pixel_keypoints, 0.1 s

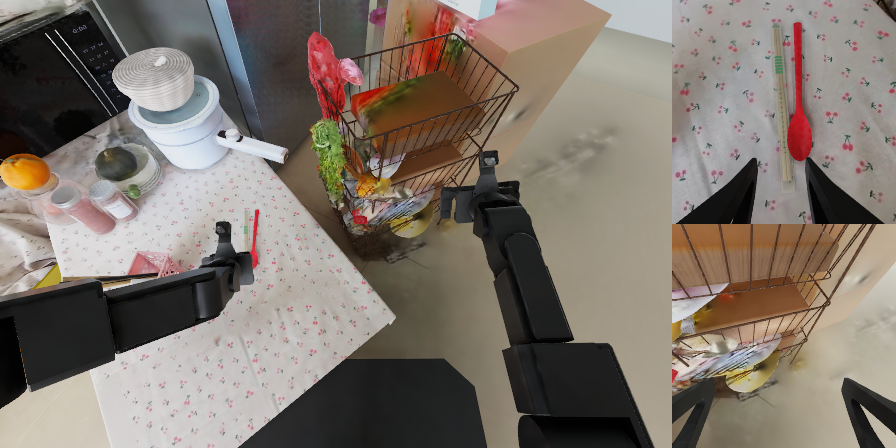R 288 -73 648, 7 -43 90, 99 -8 -12, 99. L -235 90 717, -8 -11 99, 100 -6 7, 37. Base. Camera 733, 0 -50 -86

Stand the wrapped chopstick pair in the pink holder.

L393589514421564512395567512 B500500500
